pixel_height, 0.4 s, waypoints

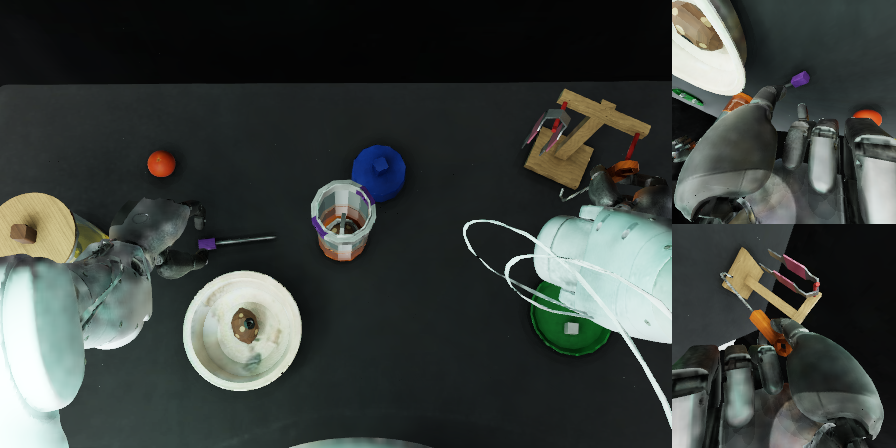R 368 778 262, -7 74 67, -92 -30 24, 13, tips -47 -82 195, -47 -105 196, -26 -72 102, -8 -80 92, 10 -87 83. L -205 897 201, 25 97 5, -18 0 98, 31, tips -45 77 193, -44 116 193, -23 77 100, -6 82 91, 13 89 80. Camera 951, 0 97 24, 100 0 0

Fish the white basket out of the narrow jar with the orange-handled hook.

R570172217506454519487t500500500r500500500 L200239054500500500502t500500500i500500500m500500500r500500500
